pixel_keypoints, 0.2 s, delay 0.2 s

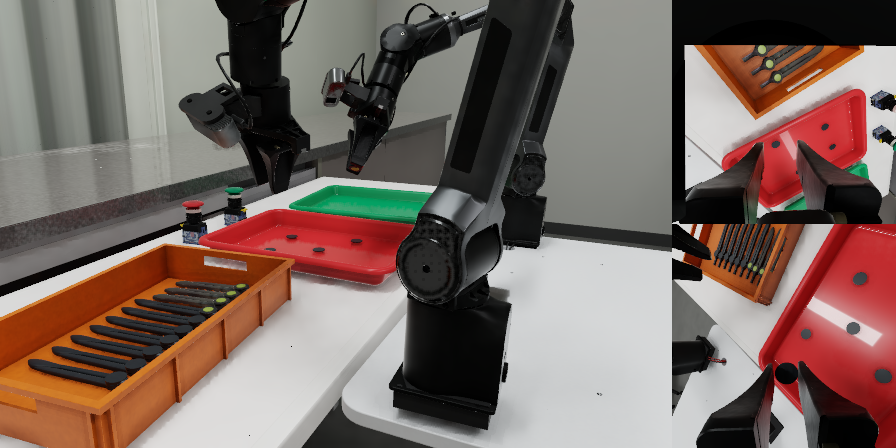R 32 -99 843, -32 90 -30, -18 26 95, 20. L -84 -59 682, -1 84 54, -63 -42 65, 31. Camera 293, 0 -96 -27

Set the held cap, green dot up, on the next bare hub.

R562266508535317478529341468 L450258504455359540483385549
